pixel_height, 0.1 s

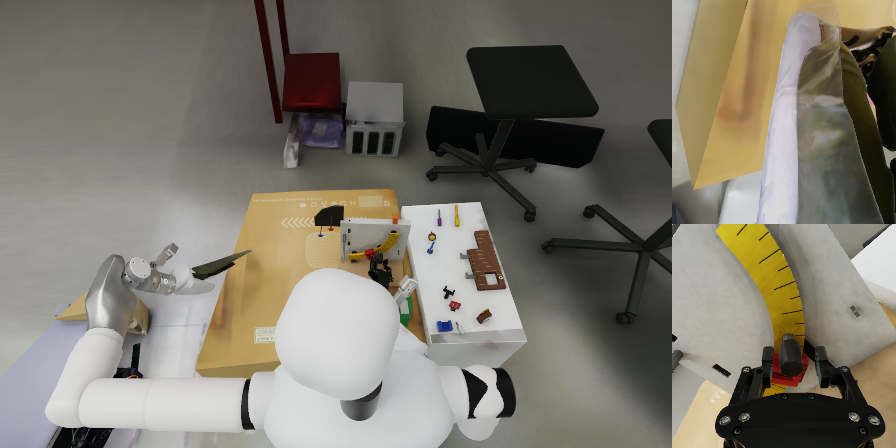R 130 1182 659, 5 1 100, 75 66 -5, 37. L -406 1137 527, 47 86 21, 83 -51 23, 70. Camera 1250, -1 83 56, 100 1 0

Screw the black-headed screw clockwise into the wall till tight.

R381261070499499449501 L206294113500500500500
